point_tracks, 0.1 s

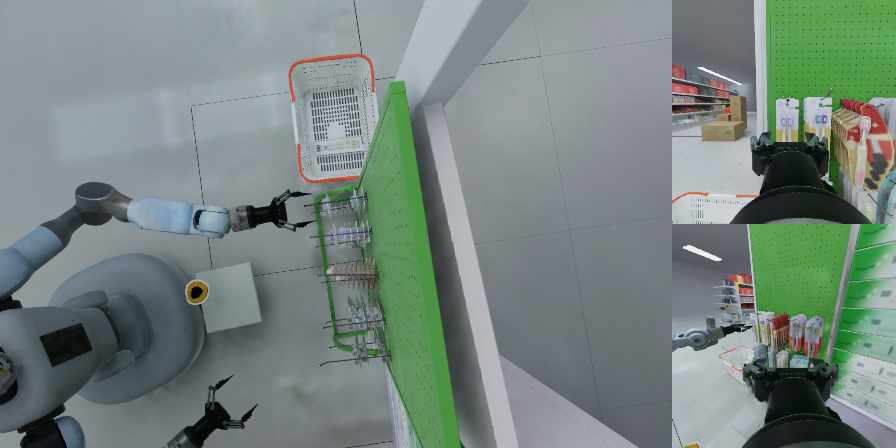R -254 467 1333, 72 -62 31, 66 75 -5, 103. L -71 -49 1403, 99 -15 1, 15 99 -4, 80. Camera 2104, 0 -5 -100
0: (212.5, 420.0, 1.296)
1: (232.5, 371.8, 1.336)
2: (260.7, 405.2, 1.330)
10: (272.6, 213.6, 1.402)
11: (314.9, 224.0, 1.401)
12: (309.9, 191.0, 1.405)

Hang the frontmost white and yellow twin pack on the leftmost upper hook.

10: (265.0, 215.2, 1.399)
11: (307.3, 225.8, 1.397)
12: (302.4, 192.7, 1.402)
